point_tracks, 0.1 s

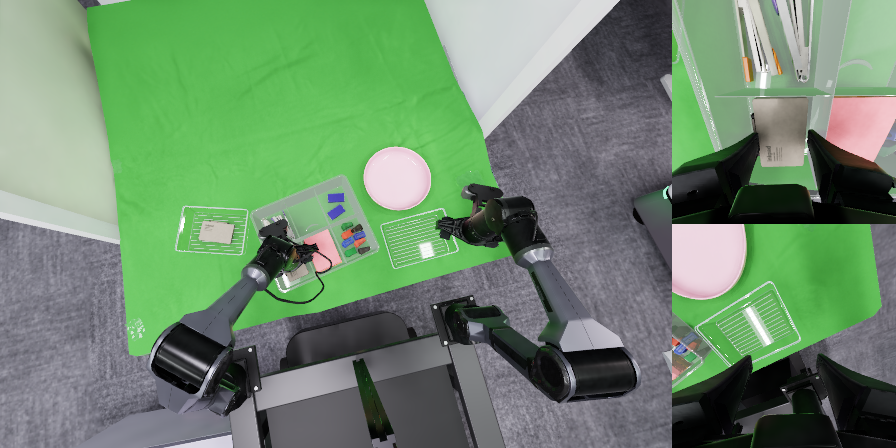R 312 31 745, 1 23 97, 98 19 -5, 80. L -123 108 844, 0 22 98, 91 -40 9, 59. Camera 884, 0 -22 -97
0: (483.3, 226.0, 0.628)
1: (440.6, 232.6, 0.747)
2: (480.5, 240.5, 0.742)
10: (285.8, 257.4, 0.727)
11: (305.4, 256.3, 0.848)
12: (279.8, 267.8, 0.840)

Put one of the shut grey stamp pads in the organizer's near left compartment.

0: (483.2, 226.0, 0.628)
1: (440.7, 232.6, 0.747)
2: (480.2, 240.4, 0.742)
10: (285.8, 258.2, 0.733)
11: (303.5, 257.9, 0.854)
12: (281.3, 267.8, 0.847)
